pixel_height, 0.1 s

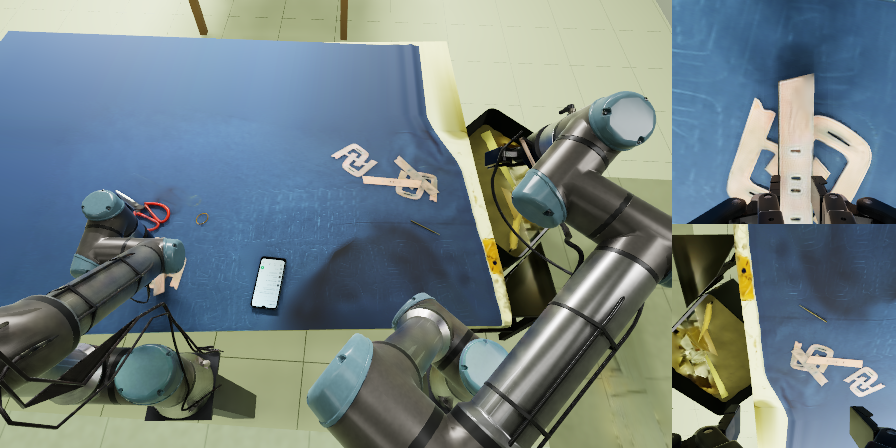R 365 640 499, -2 89 46, -100 -2 -1, 88. L -514 1020 442, 0 100 0, -98 0 -20, 28. Camera 1059, 0 87 49, 100 0 0

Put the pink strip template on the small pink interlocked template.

L156265038500497500472
